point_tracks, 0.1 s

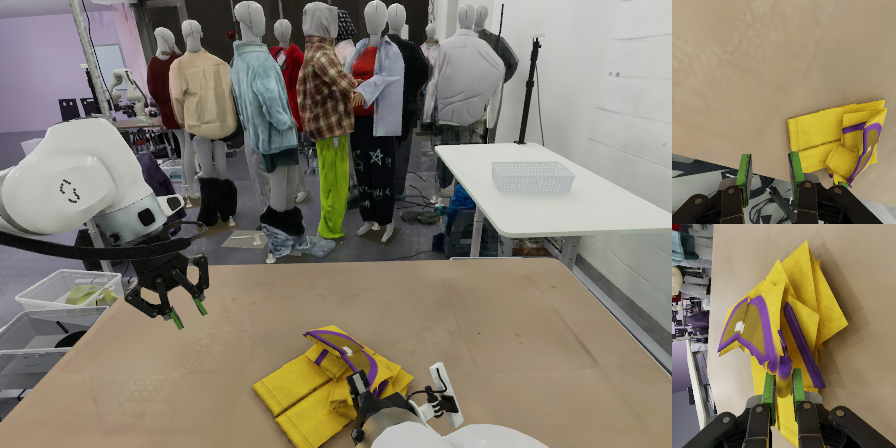R 39 283 597, -15 15 98, 37 93 -8, 12. L -254 159 650, 31 87 37, 81 -45 38, 32. Camera 567, -6 -90 -42
0: (380.7, 431.1, 0.480)
1: (356.9, 391.9, 0.599)
2: (364.3, 411.1, 0.596)
10: (155.7, 257.3, 0.605)
11: (203.9, 307.3, 0.660)
12: (175.2, 323.6, 0.640)

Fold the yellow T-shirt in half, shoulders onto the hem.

0: (382.2, 434.8, 0.479)
1: (356.6, 389.7, 0.599)
2: (368.5, 420.3, 0.594)
10: (158.3, 258.8, 0.604)
11: (205.6, 309.0, 0.659)
12: (177.1, 325.0, 0.639)
